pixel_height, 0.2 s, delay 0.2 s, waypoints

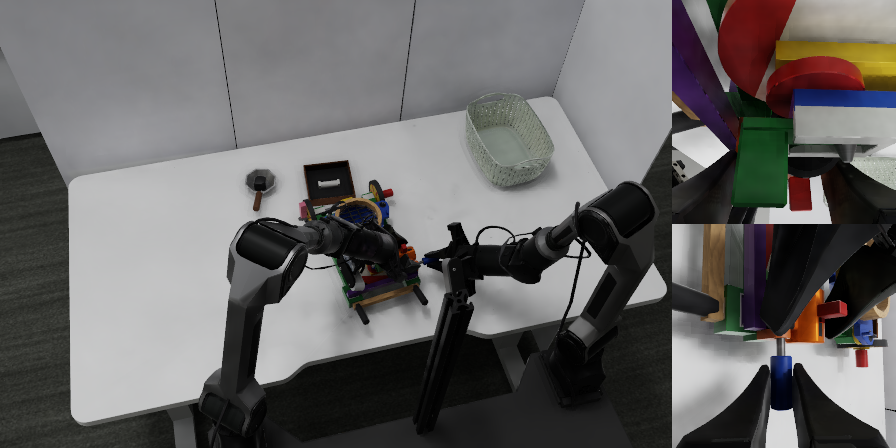R 195 1163 748, -67 62 42, -24 -71 66, 13. L 142 1158 753, 67 70 26, -37 1 93, 52. Camera 1231, 0 81 58, 100 0 0

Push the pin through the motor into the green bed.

R427262068502500500487 L407256073500501500499
